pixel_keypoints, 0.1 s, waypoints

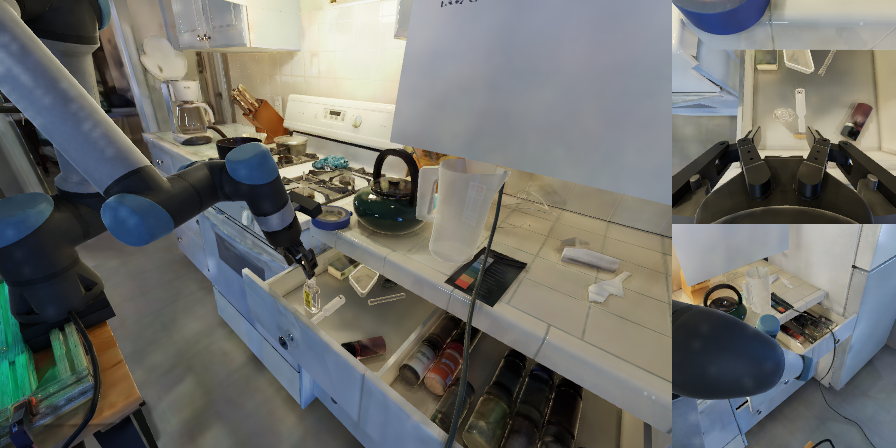R -84 100 660, 20 71 67, 72 35 -59, 63. Camera 570, 2 -88 -48

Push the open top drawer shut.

R398537369427574385438588417
